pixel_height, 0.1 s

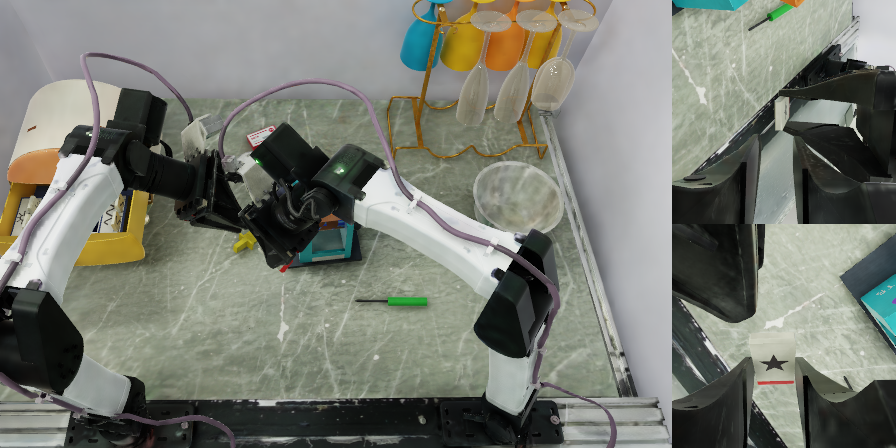R -70 751 403, -52 85 11, 50 20 85, 27. L -127 712 436, 79 60 11, 61 -77 -19, 22. Camera 960, 3 85 52, 100 -3 0

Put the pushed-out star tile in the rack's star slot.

R276245222511496503473 L248218254496501495499
